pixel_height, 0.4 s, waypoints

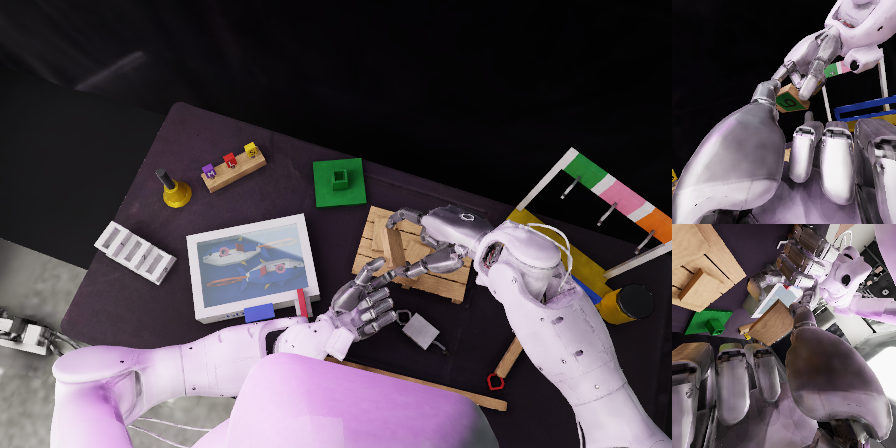R 115 847 253, -61 78 -12, 13 -5 -99, 69, tips -61 -55 199, -59 -139 199, -27 -77 97, -7 -80 91, 11 -88 81. L 100 850 219, 62 -64 45, 69 72 7, 63, tips -56 60 196, -56 134 197, -27 77 97, -6 80 92, 12 87 83. Camera 1032, 0 94 34, 100 0 0

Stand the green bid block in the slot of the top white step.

R402250184500500500456 L396266186501500499437t504510499i505488499
